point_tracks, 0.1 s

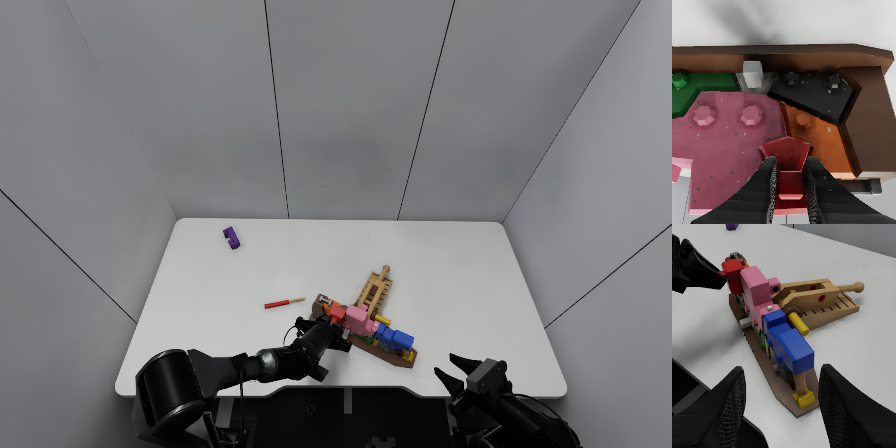R 238 303 737, -56 -27 78, 79 -45 41, 38. L -10 262 895, 30 -4 95, -89 -37 27, 14. Camera 970, 2 -63 -77
0: (499.7, 404.4, 0.643)
1: (438.2, 374.8, 0.725)
2: (456.2, 357.8, 0.749)
10: (315.6, 341.8, 0.780)
11: (326.4, 322.2, 0.899)
12: (338.0, 328.0, 0.890)

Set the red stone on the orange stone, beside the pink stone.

0: (499.8, 404.3, 0.643)
1: (438.2, 374.8, 0.725)
2: (456.4, 357.6, 0.749)
10: (316.0, 340.4, 0.782)
11: (328.9, 322.1, 0.900)
12: (335.7, 325.5, 0.894)
